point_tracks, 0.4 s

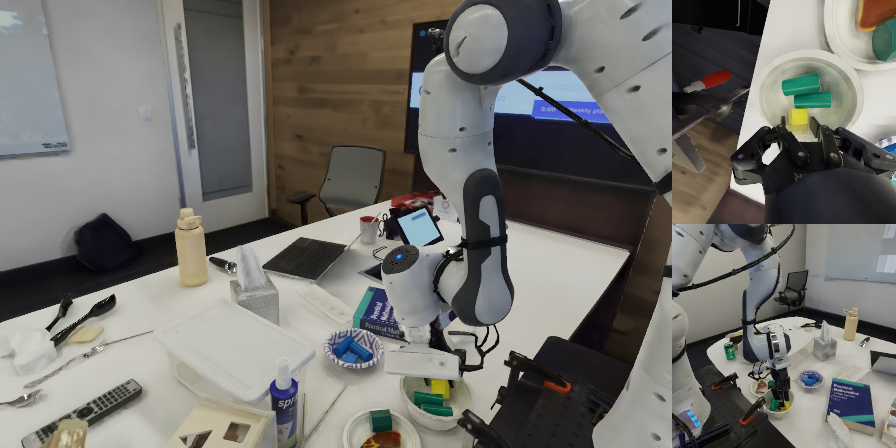R 224 339 807, 33 82 46, -89 10 45, 47. Camera 645, 3 -94 -34
0: (427.4, 343.4, 0.751)
1: (455.4, 382.1, 0.792)
2: (424.0, 379.3, 0.822)

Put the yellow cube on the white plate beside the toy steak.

0: (427.1, 350.9, 0.758)
1: (455.0, 388.5, 0.799)
2: (423.8, 385.6, 0.830)
